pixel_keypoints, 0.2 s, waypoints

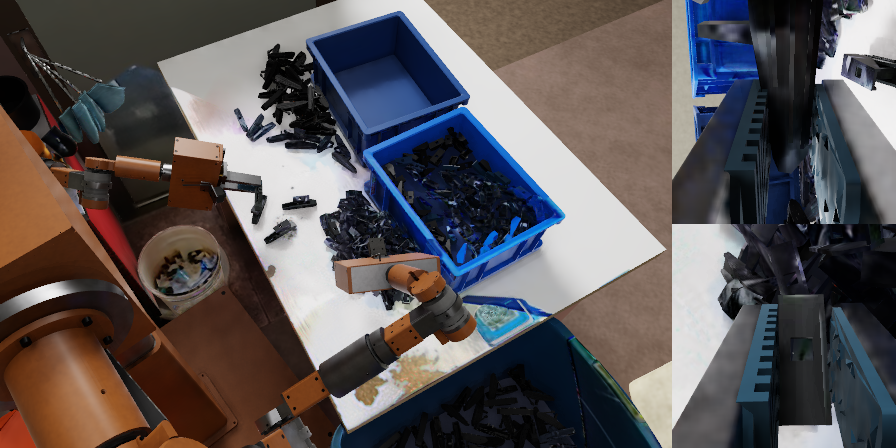R 56 77 1006, -24 -3 97, 97 -9 24, 13. L -167 -81 1075, 95 11 30, -31 57 76, 11. Camera 988, 0 -52 -86

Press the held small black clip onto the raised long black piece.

R521522508495518507509517506 L357428500417446496418436504
